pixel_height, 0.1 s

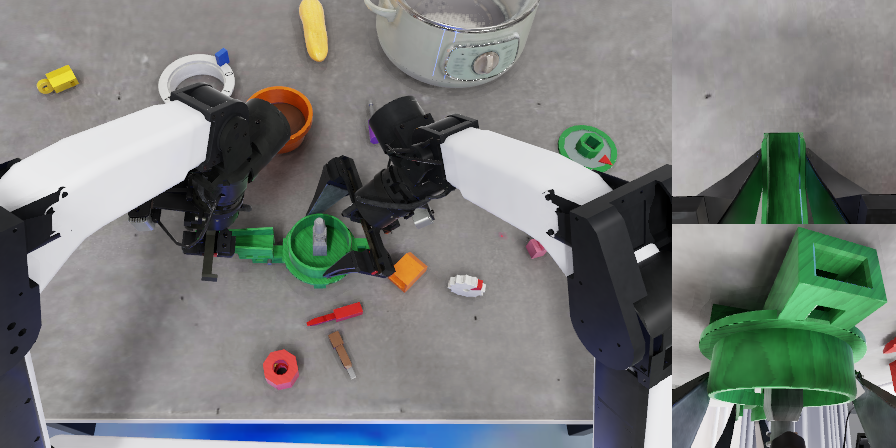R -9 658 318, -69 70 -20, 27 0 -96, 84. L -153 653 317, -24 97 0, -1 -1 100, 24. Camera 706, 1 89 46, 100 -2 0

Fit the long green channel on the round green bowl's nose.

R321242047500500500459 L212243046500500499476
